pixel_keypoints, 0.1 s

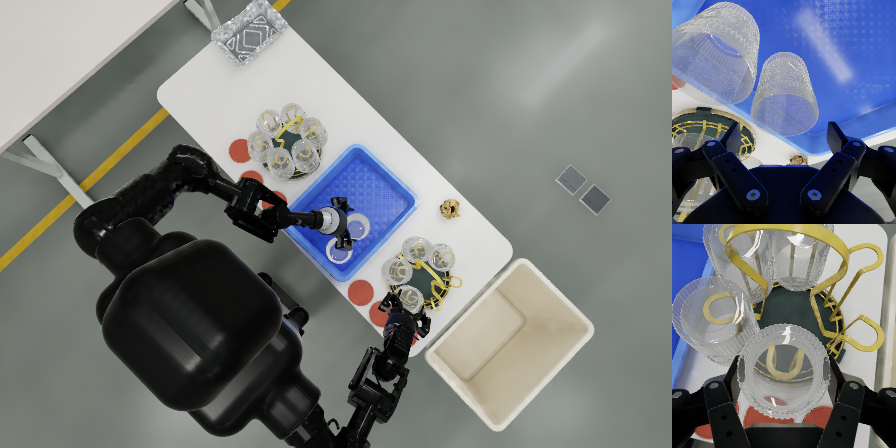R 205 208 1204, 34 -40 85, 84 54 -8, 69. L 48 5 1272, 44 8 90, -9 -99 13, 87. Camera 1388, 0 -13 -99

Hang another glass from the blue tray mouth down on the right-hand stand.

R564651503561600502585623503 L498497500515474501518532499
